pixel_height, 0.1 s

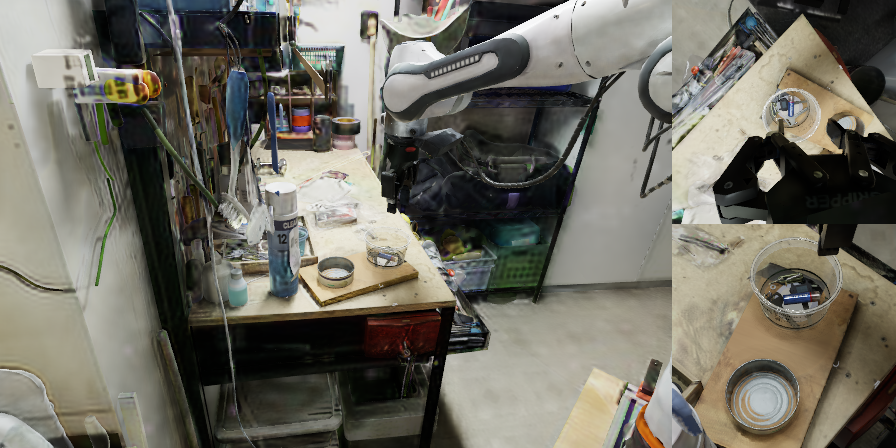R 147 380 865, -1 100 -1, -57 -1 -82, 60. Camera 561, 0 44 90, 100 -1 0

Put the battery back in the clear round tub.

R398205181501500498499
